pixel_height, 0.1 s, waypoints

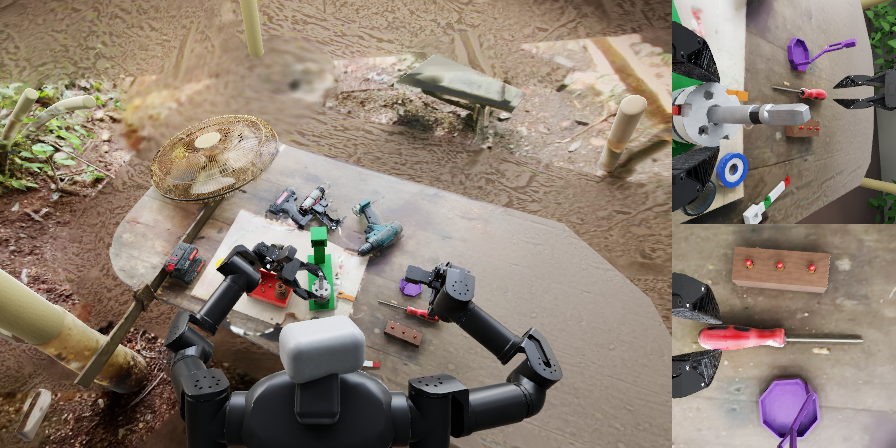R 346 1286 511, -4 100 1, 30 0 95, 26. L -23 1272 574, 82 52 -25, -30 1 -95, 63. Camera 1357, 2 83 55, 100 -2 0

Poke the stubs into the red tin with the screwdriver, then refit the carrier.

R431309070500500500499 L322290078500499500459
